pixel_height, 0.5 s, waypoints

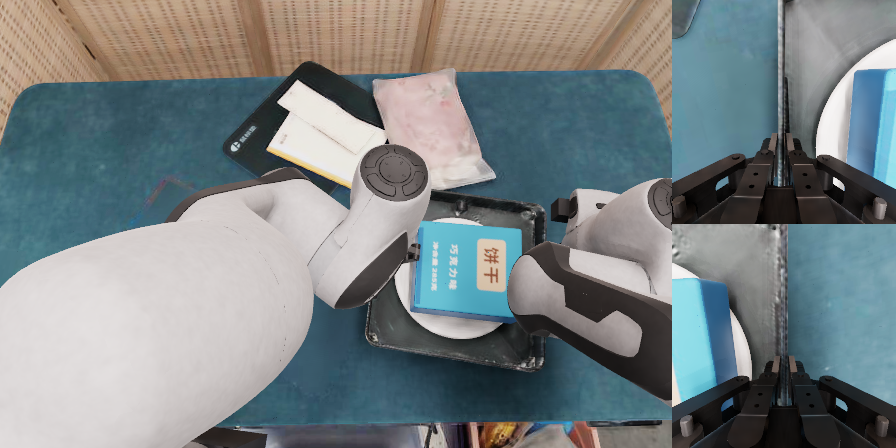R 322 746 176, -1 100 1, 99 1 -16, 6. L 51 744 217, 0 100 2, 99 0 -15, 6. Camera 847, -2 94 35, 100 2 0

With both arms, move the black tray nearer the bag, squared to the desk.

R599265081499482499494 L436266082498482500495
